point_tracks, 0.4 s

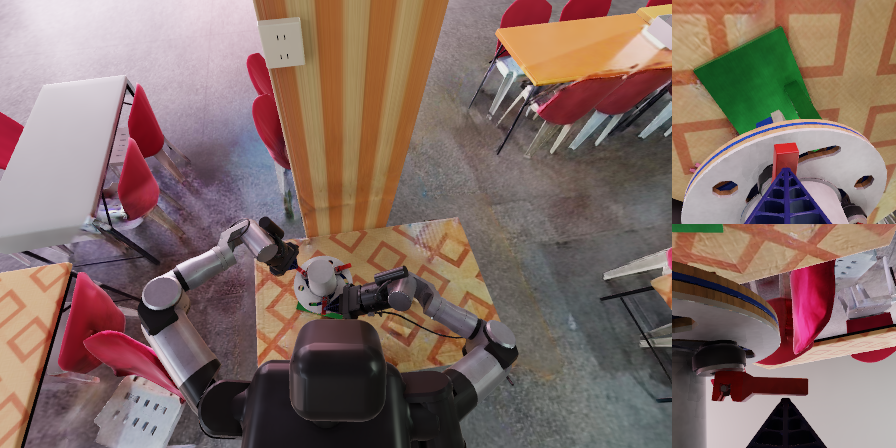R -30 286 1018, -76 36 54, -4 80 -59, 0. L -146 154 1096, 25 37 90, 54 -82 19, 0. Camera 1314, -2 -48 -88
0: (355.3, 300.9, 0.953)
1: (327.1, 306.1, 1.024)
2: (326.8, 311.8, 1.012)
10: (282.1, 257.4, 0.988)
11: (297.2, 264.1, 1.098)
12: (294.0, 268.8, 1.094)

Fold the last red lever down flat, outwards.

0: (355.3, 302.2, 0.958)
1: (327.6, 307.4, 1.030)
2: (327.3, 313.2, 1.018)
10: (282.1, 257.4, 0.988)
11: (297.2, 264.1, 1.098)
12: (294.1, 268.8, 1.094)
